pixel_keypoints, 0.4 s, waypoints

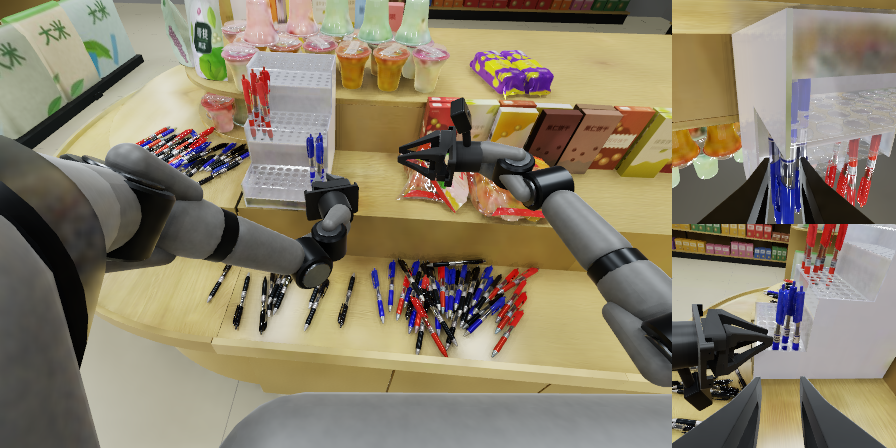R 132 -133 637, -97 -8 24, 21 -79 58, 24. L -28 -95 696, -24 -62 74, -97 17 -17, 18. Base. Camera 663, 0 -70 -72

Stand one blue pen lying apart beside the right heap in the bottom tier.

R627410501566453504561421497 L491482421474450460489441451 B500500500
